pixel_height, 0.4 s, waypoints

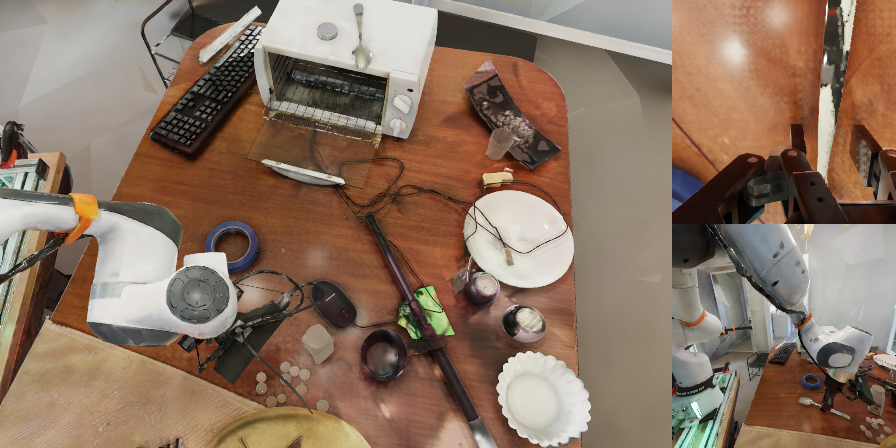R -233 815 204, -20 97 15, -61 0 -79, 34. Camera 836, 0 89 45, 100 0 0

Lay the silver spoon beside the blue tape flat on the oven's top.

R216321017500501499501
